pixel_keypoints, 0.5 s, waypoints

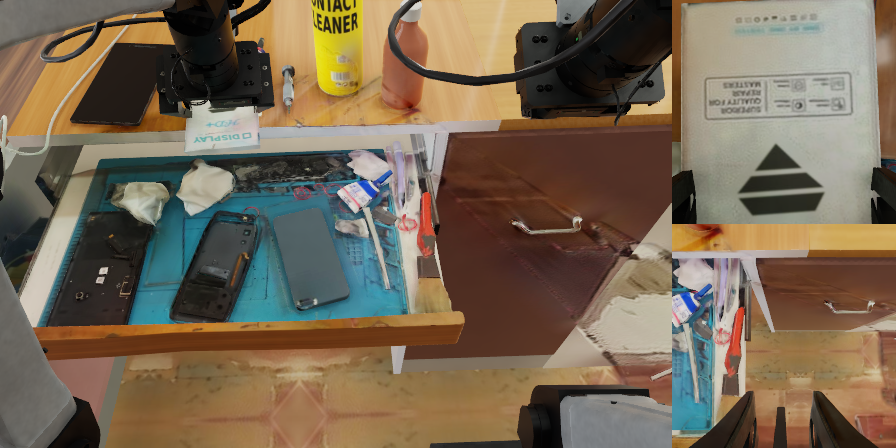R 192 -112 459, 1 11 99, 100 -4 -1, 28. L -143 -148 627, -10 22 97, 99 -10 12, 81. Camera 545, -2 -62 -79

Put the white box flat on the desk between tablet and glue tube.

R779229499684322500731319500 L326171593381251568338250591
